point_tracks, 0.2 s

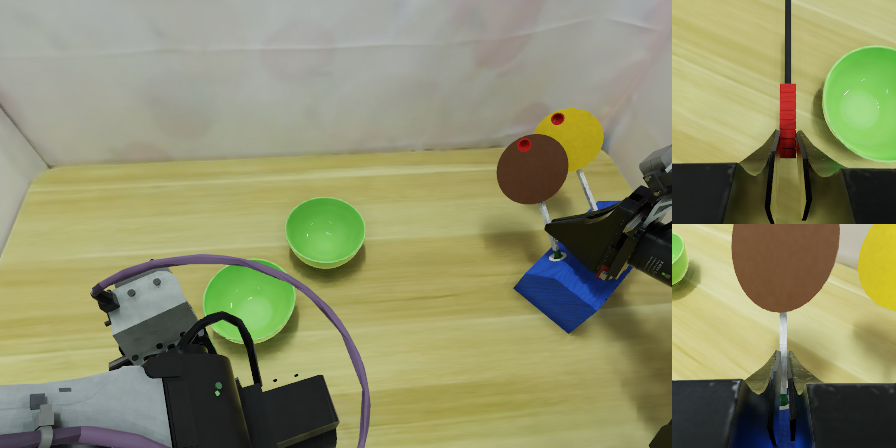R 289 2 564, -64 -50 59, 77 -47 43, 5. L -164 141 472, -43 -34 84, 87 -39 29, 14. Camera 544, 5 -59 -81
0: (657.9, 279.0, 0.494)
1: (553.6, 230.3, 0.558)
2: (564.2, 221.2, 0.569)
10: (203.5, 436.4, 0.371)
11: (199.5, 346.5, 0.477)
12: (169.3, 361.4, 0.467)

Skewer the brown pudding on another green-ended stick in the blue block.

0: (659.2, 282.9, 0.495)
1: (554.7, 234.2, 0.558)
2: (562.8, 226.2, 0.566)
10: (212.5, 437.7, 0.394)
11: (199.9, 354.6, 0.497)
12: (182.9, 363.2, 0.491)
